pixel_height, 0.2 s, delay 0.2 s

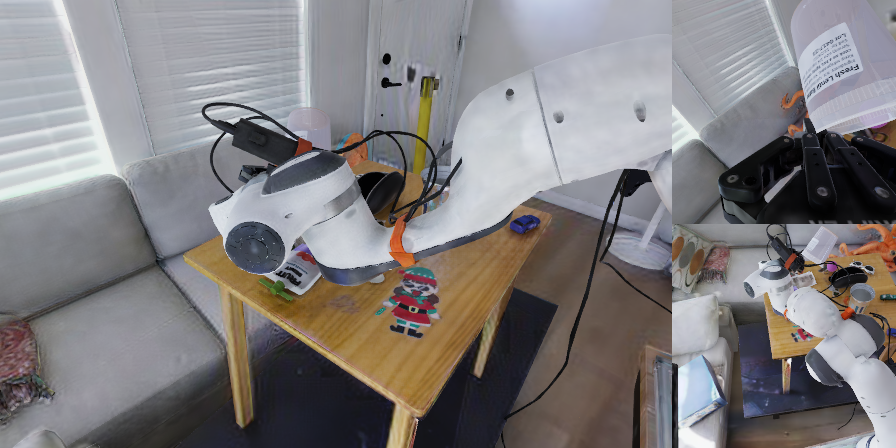R -112 313 693, -7 17 98, 92 39 -1, 6. Camera 429, 0 52 85, 100 -1 0

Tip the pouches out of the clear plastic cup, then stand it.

R278170122502500504494
